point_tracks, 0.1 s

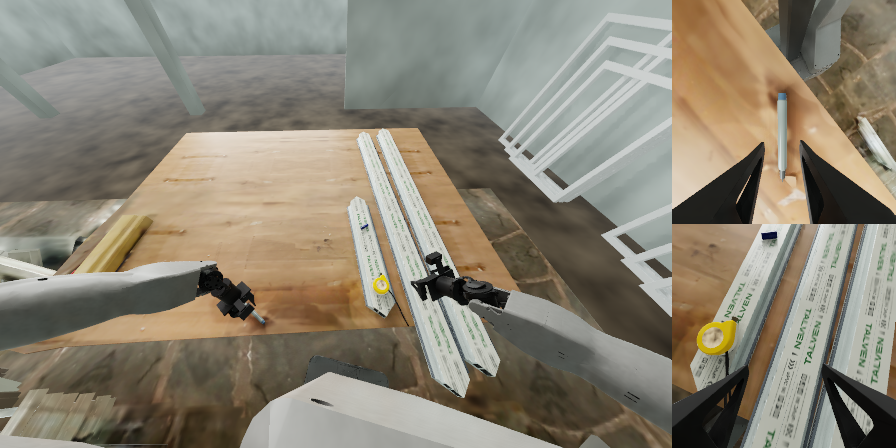R 311 194 670, -24 5 97, 91 -32 25, 87. L -317 309 682, 28 73 62, -59 64 -49, 41. Base. Head 12 53. Camera 774, 0 -61 -79
0: (451.5, 288.0, 0.554)
1: (411.0, 284.5, 0.657)
2: (435.1, 272.7, 0.684)
10: (227.7, 292.4, 0.608)
11: (241.6, 316.5, 0.668)
12: (255.4, 302.1, 0.697)
base: (0.000, 0.000, 0.000)
head: (0.211, 0.917)

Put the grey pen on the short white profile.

0: (451.5, 287.9, 0.554)
1: (410.9, 284.6, 0.657)
2: (435.2, 272.7, 0.684)
10: (229.4, 293.6, 0.613)
11: (243.0, 317.4, 0.673)
12: (256.7, 302.8, 0.703)
base: (0.000, 0.000, 0.001)
head: (0.211, 0.919)
